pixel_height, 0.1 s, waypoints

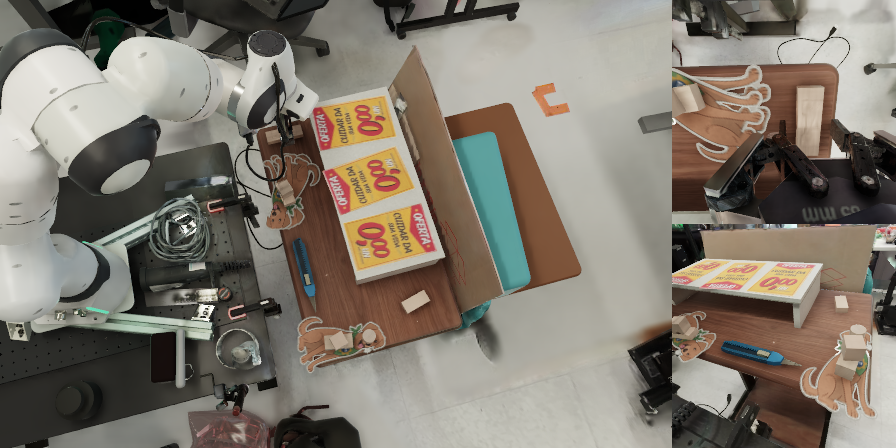R -116 1137 603, 0 100 0, -25 1 97, 57. Camera 1159, 1 95 30, 100 -1 0

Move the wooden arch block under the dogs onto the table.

R283143062501498501531
